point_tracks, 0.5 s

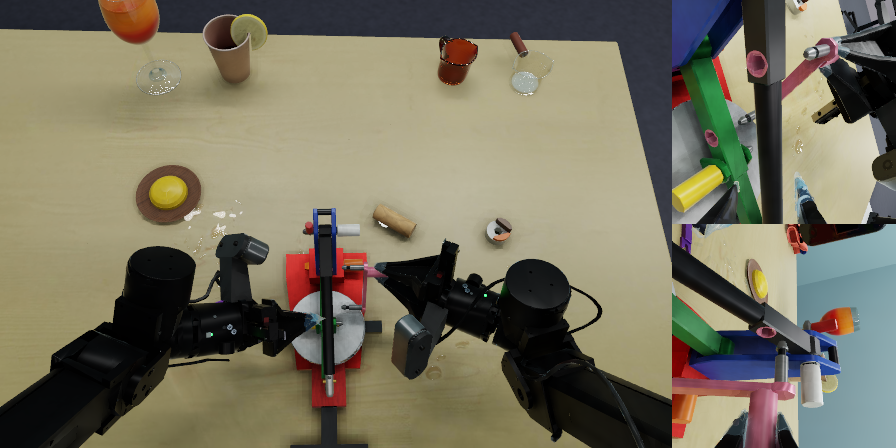R 59 59 677, -87 -33 37, 0 -74 -67, 13. L -40 116 662, 84 0 54, 54 -4 -84, 29. Camera 746, 0 -42 -91
0: (477.8, 310.2, 0.633)
1: (383.2, 280.9, 0.688)
2: (384.7, 262.8, 0.666)
10: (205.6, 330.8, 0.598)
11: (312.4, 322.3, 0.642)
12: (292.9, 318.1, 0.683)

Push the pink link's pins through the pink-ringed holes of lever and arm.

0: (475.0, 308.8, 0.631)
1: (380.3, 276.9, 0.682)
2: (381.2, 265.8, 0.668)
10: (222.4, 328.0, 0.612)
11: (327.0, 320.4, 0.653)
12: (307.5, 316.5, 0.695)
